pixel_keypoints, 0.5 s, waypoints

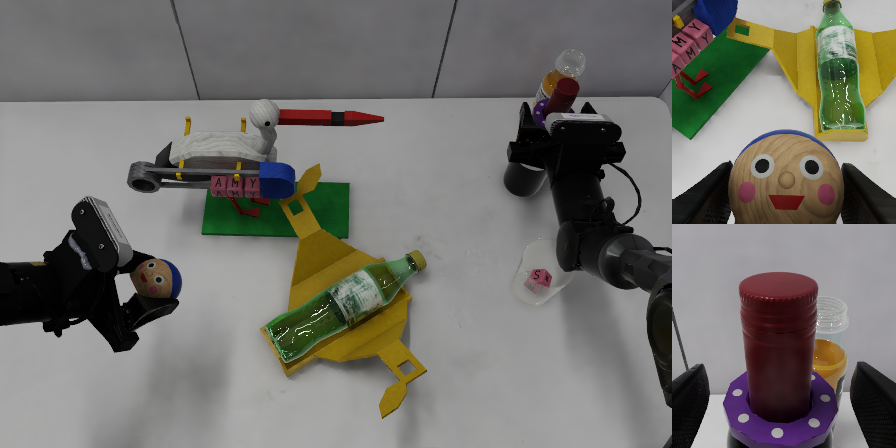R 297 -149 863, 1 -81 59, 100 1 0, 75. L -204 68 716, 57 3 82, 53 75 -40, 55. Camera 879, 0 -46 -89

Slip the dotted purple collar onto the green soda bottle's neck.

R738435494694334496743334496 L220598500332624503308557497
